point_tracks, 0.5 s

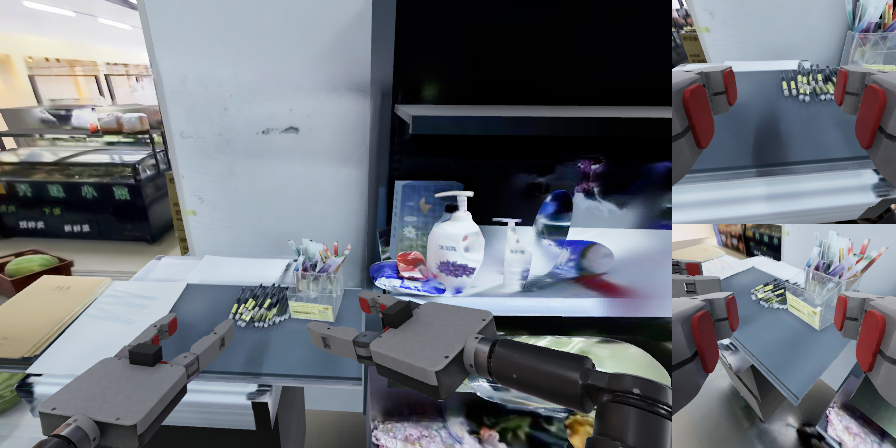R 8 173 599, -61 6 79, 76 -27 60, 106. L -280 208 656, 13 -19 97, 99 10 -11, 106. Base. Camera 546, 0 -91 -41
0: (387.4, 329.6, 0.504)
1: (313.5, 332.2, 0.562)
2: (364.0, 302.6, 0.637)
10: (160.7, 361.1, 0.539)
11: (228.8, 329.6, 0.649)
12: (171.0, 321.3, 0.663)
base: (0.000, 0.000, 0.000)

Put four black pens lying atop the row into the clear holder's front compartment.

0: (387.3, 329.4, 0.504)
1: (313.5, 332.2, 0.562)
2: (364.1, 302.6, 0.637)
10: (160.7, 361.1, 0.539)
11: (228.8, 329.7, 0.649)
12: (171.1, 321.3, 0.663)
base: (0.022, -0.013, 0.000)
